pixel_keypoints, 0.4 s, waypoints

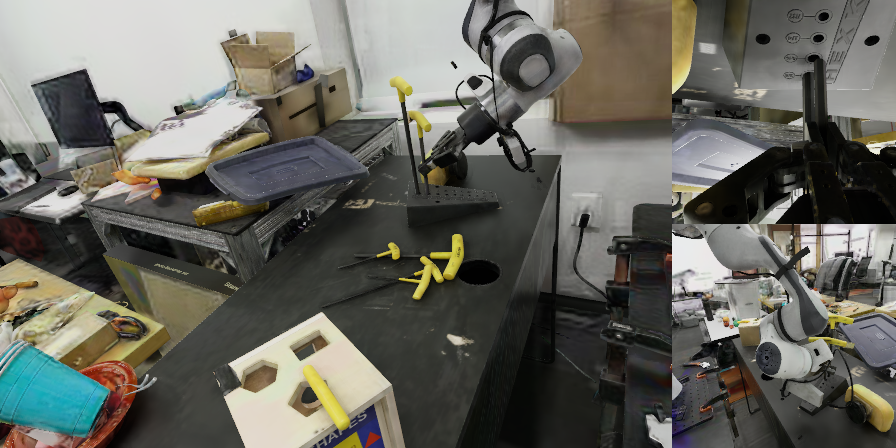R 195 -122 905, -66 58 47, -17 50 -85, 10. Camera 463, -22 -86 -47

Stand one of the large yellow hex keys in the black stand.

R634352495590408492591413500
